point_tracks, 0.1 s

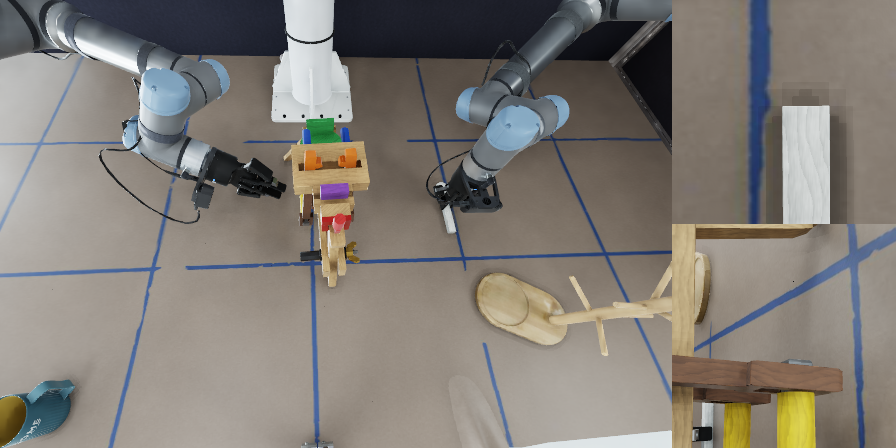R -143 -83 701, 86 33 38, -49 36 79, 34. L 315 -54 799, -5 41 91, -100 2 -6, 18. Camera 703, 5 -41 -91
0: (230.2, 171.6, 0.655)
1: (282.3, 185.7, 0.680)
2: (275.3, 195.6, 0.722)
10: (466.6, 181.7, 0.690)
11: (440.2, 205.1, 0.797)
12: (453.2, 204.9, 0.800)

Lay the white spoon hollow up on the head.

0: (230.3, 171.6, 0.656)
1: (282.4, 185.8, 0.680)
2: (275.3, 195.7, 0.723)
10: (467.5, 180.9, 0.687)
11: (444.0, 204.3, 0.795)
12: (450.9, 204.2, 0.797)
